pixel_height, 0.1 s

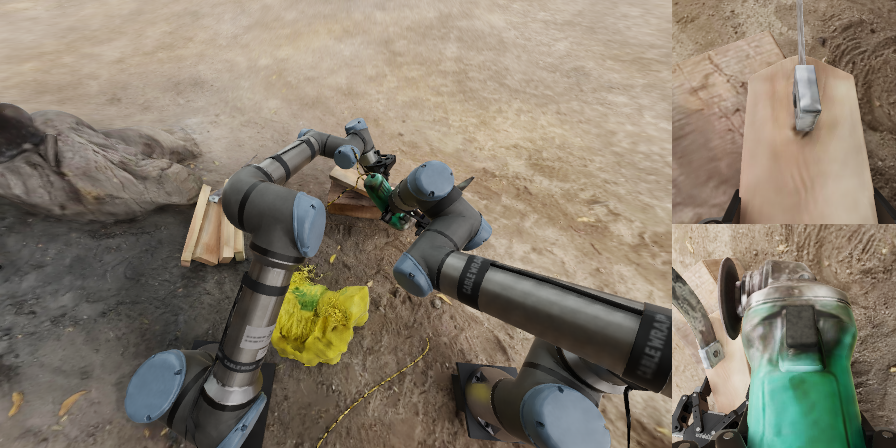R 169 600 408, -3 91 41, -61 31 -73, 63. L 190 750 583, 43 85 -30, -55 -2 -84, 81. Camera 900, -2 87 50, 100 2 0

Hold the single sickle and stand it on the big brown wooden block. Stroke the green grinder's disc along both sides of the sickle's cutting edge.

R390207303501500501460 L384193151501500500459
